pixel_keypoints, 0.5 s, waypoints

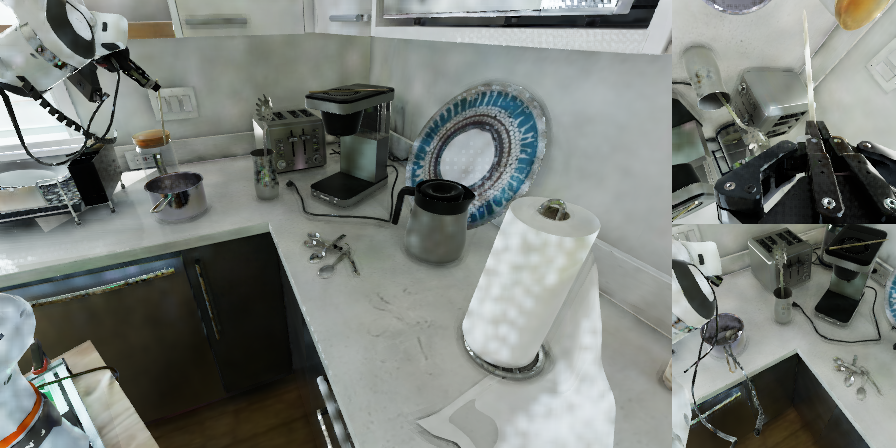R -480 -365 865, 20 13 97, -71 -66 24, 4. Camera 527, -1 -85 -53

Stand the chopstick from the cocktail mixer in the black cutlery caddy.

R222254461251297470245292460
